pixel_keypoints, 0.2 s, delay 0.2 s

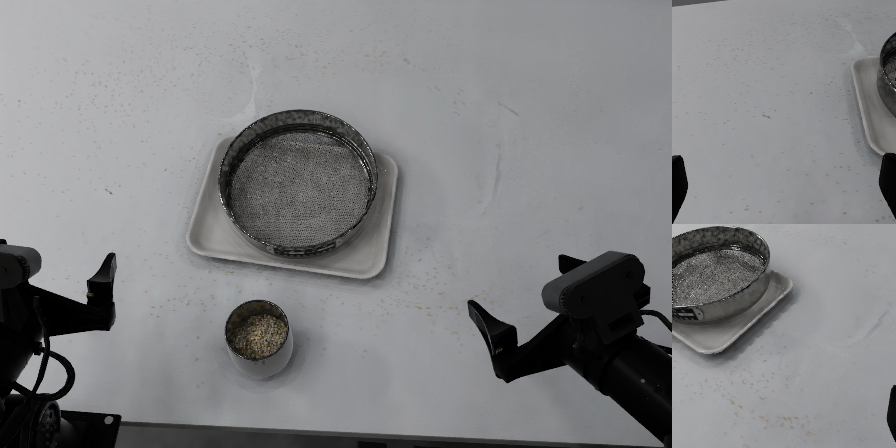R 188 65 635, -41 -42 81, 89 -40 24, 104. L -289 37 651, 4 -56 83, 99 13 4, 105. Camera 726, 0 -50 -87

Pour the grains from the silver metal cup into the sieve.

R715691524573660498659556520
